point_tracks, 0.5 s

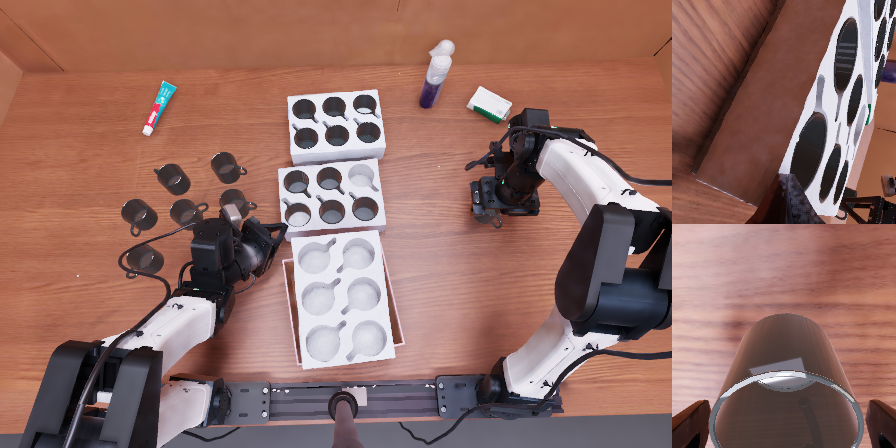R 322 -27 806, 0 36 93, 100 0 0, 73. L -106 10 769, 53 -45 72, 34 -67 -66, 0. Camera 795, 0 -33 -94
0: (517.6, 184.0, 0.694)
1: (469.9, 210.7, 0.806)
2: (515.2, 210.9, 0.806)
10: (238.8, 260.9, 0.683)
11: (283.3, 225.9, 0.763)
12: (280.7, 232.6, 0.776)

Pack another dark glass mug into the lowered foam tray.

0: (519.1, 177.0, 0.687)
1: (470.1, 202.6, 0.801)
2: (516.4, 202.8, 0.800)
10: (239.2, 261.9, 0.684)
11: (283.2, 227.9, 0.767)
12: (280.6, 234.8, 0.779)
